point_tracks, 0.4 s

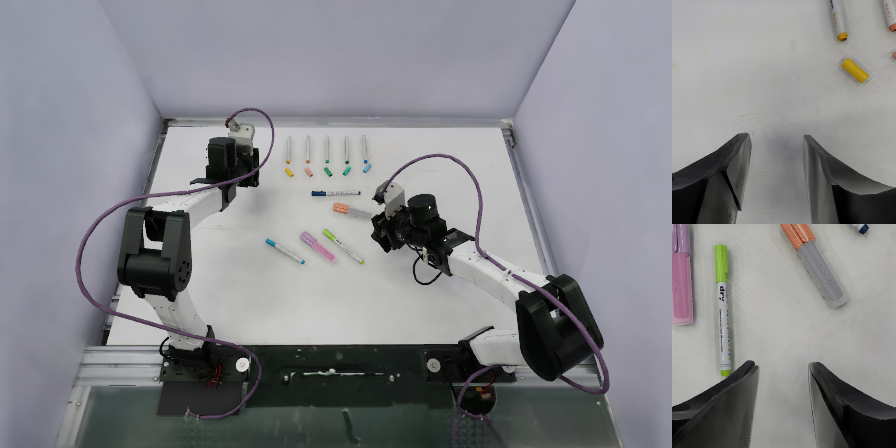R 112 14 974, -57 -23 79, 73 -59 35, 33. L -239 -147 1064, 12 -44 89, 99 13 -7, 40. Camera 954, 1 -50 -87
0: (415.7, 242.4, 0.879)
1: (373.5, 235.7, 0.964)
2: (387.8, 223.2, 0.983)
10: (233.1, 185.9, 0.957)
11: (259.5, 171.9, 1.062)
12: (238.2, 169.2, 1.066)

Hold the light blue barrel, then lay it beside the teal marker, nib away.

0: (426.1, 242.2, 0.872)
1: (381.1, 236.5, 0.953)
2: (394.8, 222.8, 0.973)
10: (233.1, 185.9, 0.957)
11: (259.6, 171.9, 1.062)
12: (238.2, 169.2, 1.066)
